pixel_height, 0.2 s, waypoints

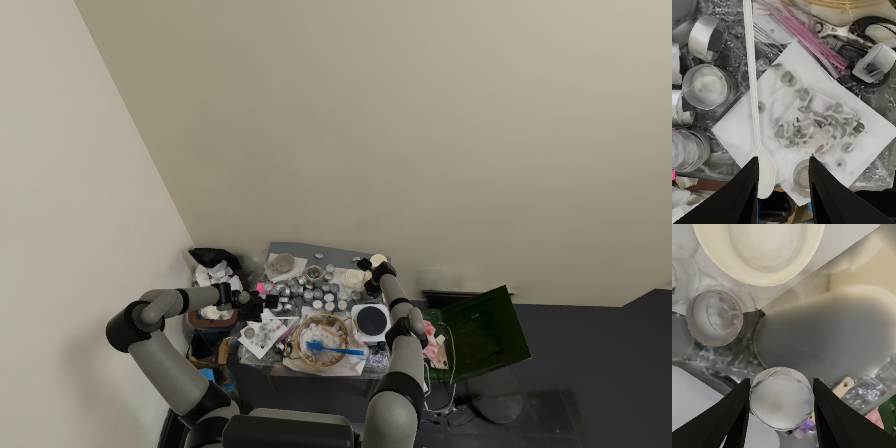R 179 1128 633, -17 97 16, 76 2 65, 39. L -236 1088 503, 30 95 1, 2 1 -100, 31. Camera 1177, 2 76 65, 100 -3 0

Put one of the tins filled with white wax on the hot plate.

R375284103502492500487 L251323133499509499542
